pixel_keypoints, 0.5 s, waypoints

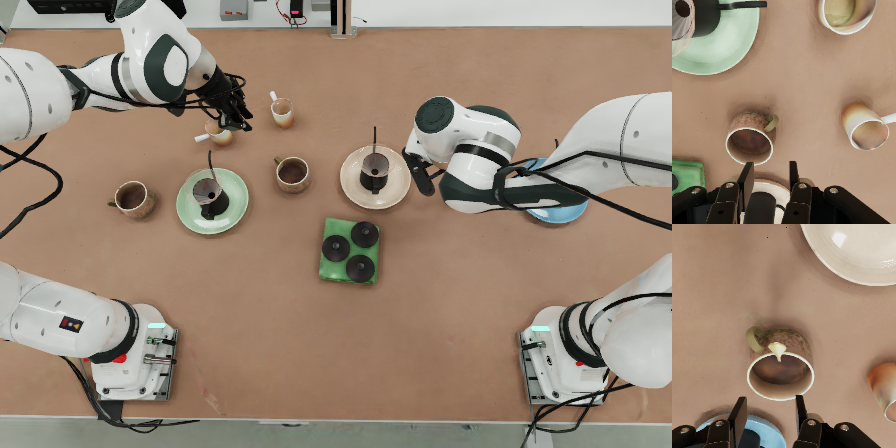R 310 -123 1003, 39 19 90, -35 -88 33, 44. L -218 -251 979, 35 33 87, -1 -93 36, 34. Camera 1041, -1 -35 -94

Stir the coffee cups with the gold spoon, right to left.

R599423551611457547602430543 L382302500413332501411362499
